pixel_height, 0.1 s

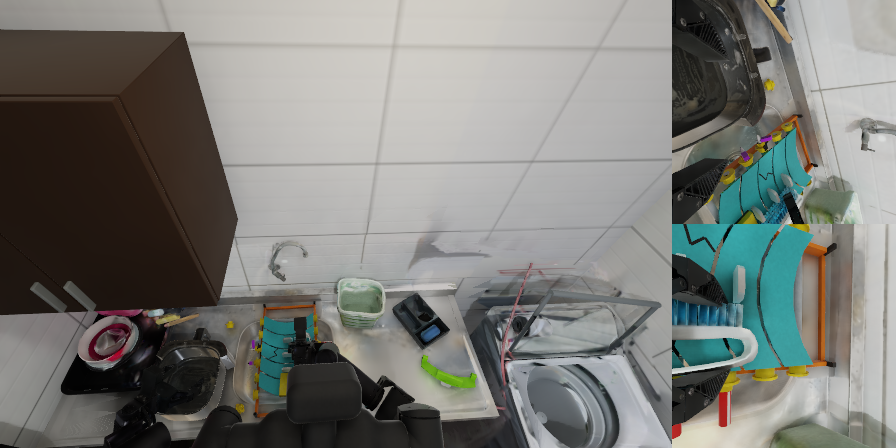R -101 1265 525, -4 85 53, 100 -1 8, 65. L -464 1121 367, 29 60 75, 93 2 -38, 103. Camera 1352, 2 72 70, 100 -3 0

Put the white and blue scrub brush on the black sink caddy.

R305339124500501502460
